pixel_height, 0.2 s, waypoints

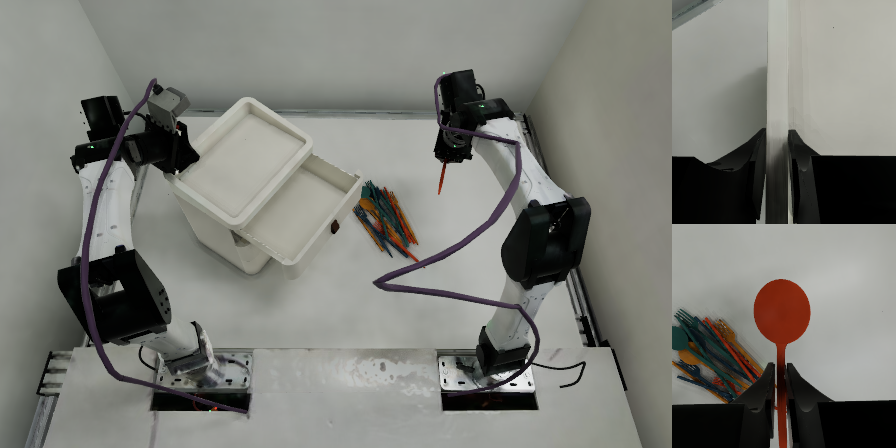R 269 753 619, 16 83 53, 96 -1 -28, 6. L -293 697 575, 48 52 70, 83 -2 -56, 16. Camera 964, 2 87 50, 100 -2 0

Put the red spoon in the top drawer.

R435157221500501501494 L191153266500499500484
